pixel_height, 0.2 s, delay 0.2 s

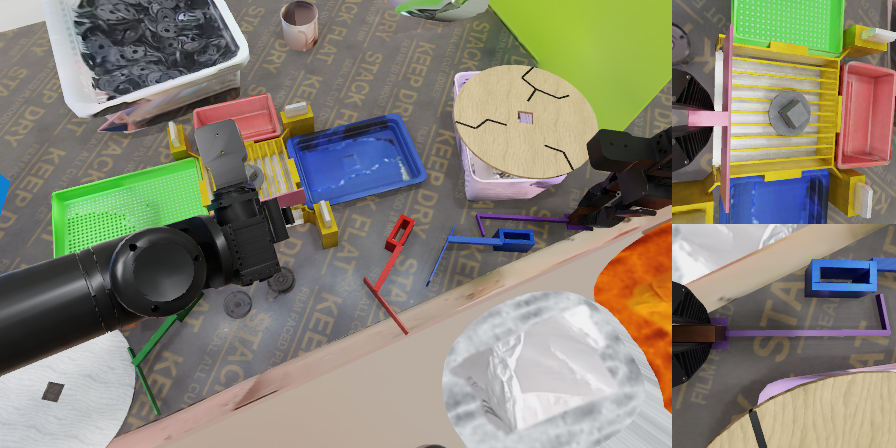R 426 673 347, -20 98 1, 5 0 100, 14. L -116 613 304, -9 87 49, 96 -6 29, 12. Camera 705, 0 90 44, 100 0 0

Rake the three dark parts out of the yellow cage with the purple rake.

R589215031500500500486 L260225086500500500488
